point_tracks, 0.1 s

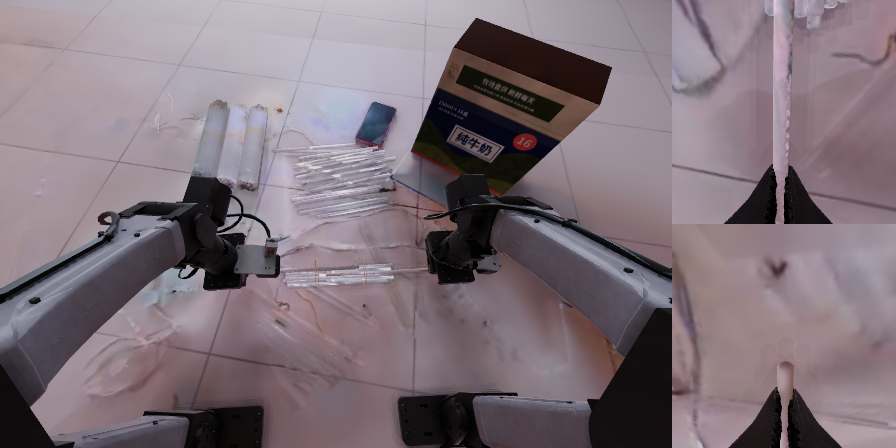R 213 98 580, -3 44 90, 6 90 -43, 6. L -193 101 559, 9 41 91, 6 91 -41, 6. Camera 590, 3 -42 -91
0: (458.6, 249.7, 0.472)
1: (432.7, 263.3, 0.585)
2: (435.2, 274.8, 0.574)
10: (215.0, 254.9, 0.449)
11: (243.3, 278.2, 0.553)
12: (244.4, 266.0, 0.564)

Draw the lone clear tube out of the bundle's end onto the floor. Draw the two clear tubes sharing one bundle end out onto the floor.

0: (477.8, 249.3, 0.473)
1: (448.3, 263.9, 0.586)
2: (450.9, 272.8, 0.577)
10: (192.8, 259.6, 0.447)
11: (225.0, 280.4, 0.553)
12: (226.4, 270.9, 0.561)
